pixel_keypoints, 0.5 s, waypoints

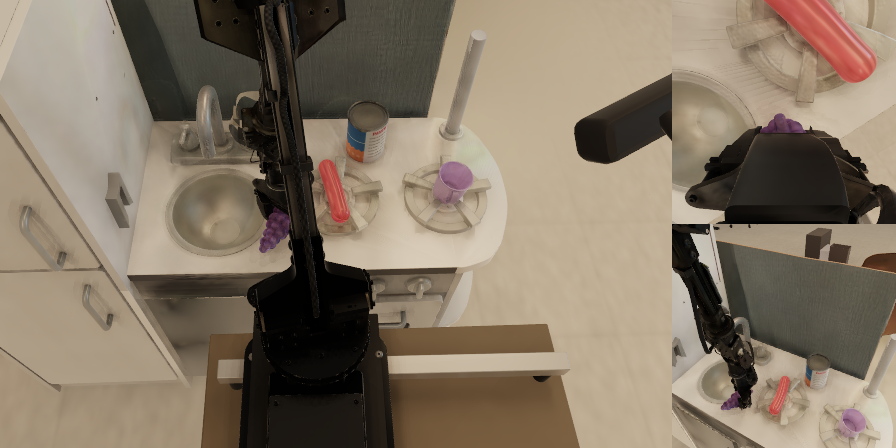R -74 -6 799, -2 54 84, 81 50 -30, 39. Camera 718, 3 -54 -84

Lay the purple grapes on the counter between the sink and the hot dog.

R444430523444499513454510528
